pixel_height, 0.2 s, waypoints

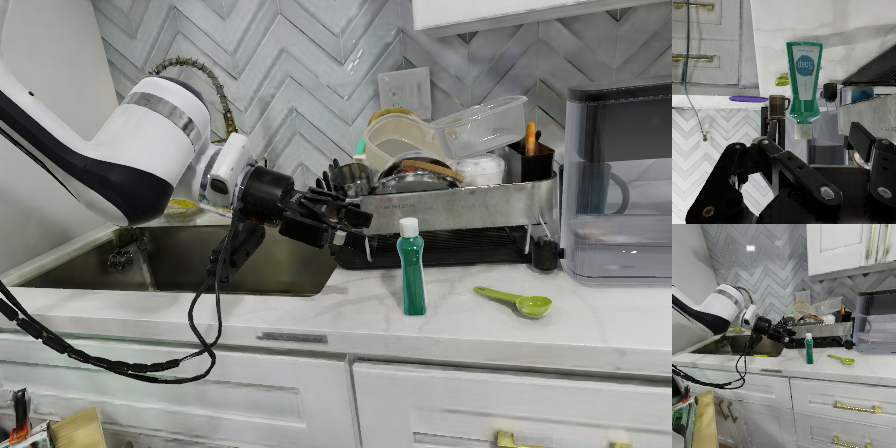R 14 195 534, 90 41 -16, 18 0 98, 75. Camera 312, -4 32 95, 99 13 0

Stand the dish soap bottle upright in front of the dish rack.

R350211145500500501499
